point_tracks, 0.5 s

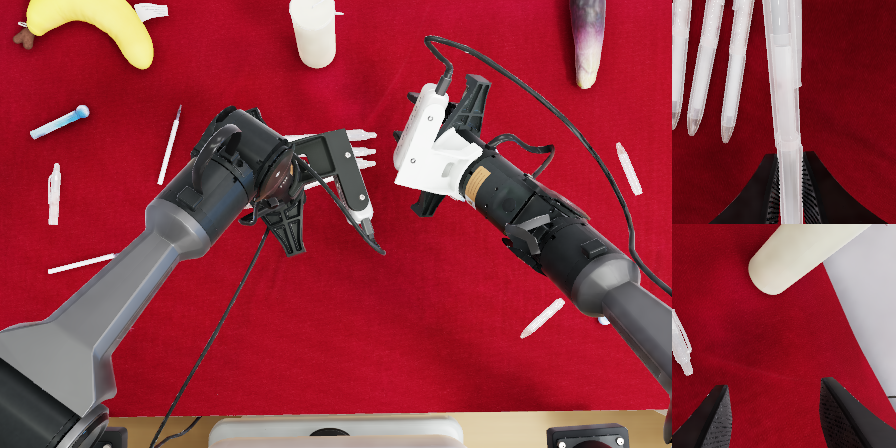R 87 -121 742, -47 -57 67, 30 -82 -48, 42. L -62 -38 763, 5 9 99, 31 94 -11, 10. Camera 853, -1 -5 -100
0: (476.4, 172.7, 0.661)
1: (402.4, 142.8, 0.757)
2: (421.6, 94.4, 0.727)
10: (267.2, 174.4, 0.644)
11: (287.1, 203.7, 0.761)
12: (279.4, 180.0, 0.764)

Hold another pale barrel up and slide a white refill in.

0: (498.5, 159.2, 0.665)
1: (426.9, 128.4, 0.763)
2: (457.8, 83.4, 0.740)
10: (294.6, 165.1, 0.680)
11: (300.4, 188.3, 0.799)
12: (299.0, 172.3, 0.800)
